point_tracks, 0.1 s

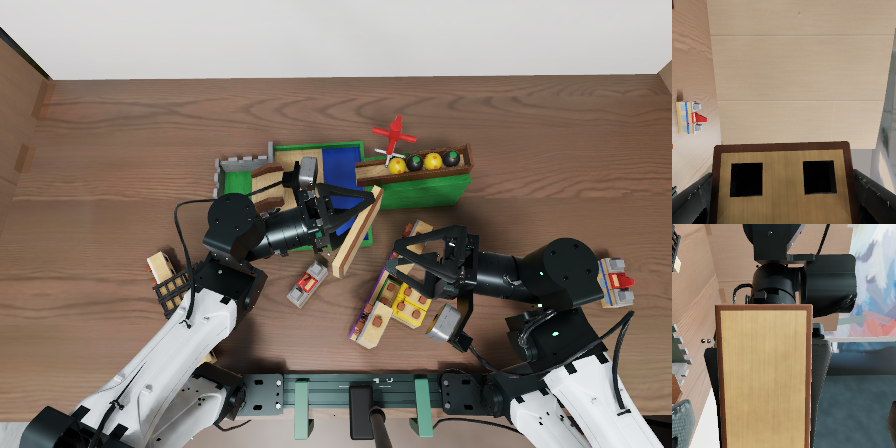R 83 45 497, -98 -17 7, -1 -36 -93, 89. L 42 -23 542, 96 -27 8, -2 -35 -94, 63. Camera 806, -2 -34 -94
0: (489.6, 274.0, 0.488)
1: (392.8, 267.9, 0.548)
2: (405.0, 245.0, 0.446)
10: (284.5, 231.2, 0.532)
11: (366.2, 196.5, 0.503)
12: (363.3, 218.7, 0.581)

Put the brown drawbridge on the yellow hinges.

0: (482.8, 277.7, 0.499)
1: (389.2, 268.9, 0.561)
2: (399.7, 246.9, 0.459)
10: (284.5, 231.1, 0.533)
11: (365.9, 198.4, 0.509)
12: (363.5, 217.0, 0.575)
